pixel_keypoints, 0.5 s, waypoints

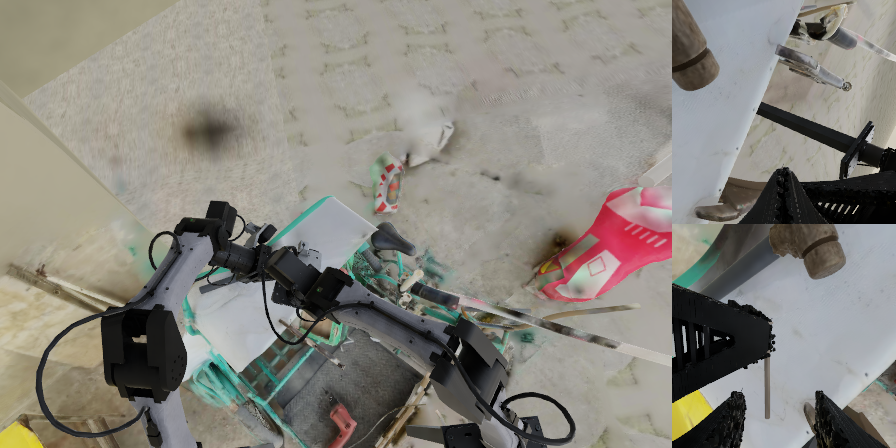R -112 153 848, -41 15 90, 88 31 35, 37. L -124 117 864, 78 37 51, 62 -31 -72, 2. Camera 916, -2 -47 -88

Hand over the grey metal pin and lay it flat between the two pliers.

R468599503439592503460601501 L400550500449574503446577497
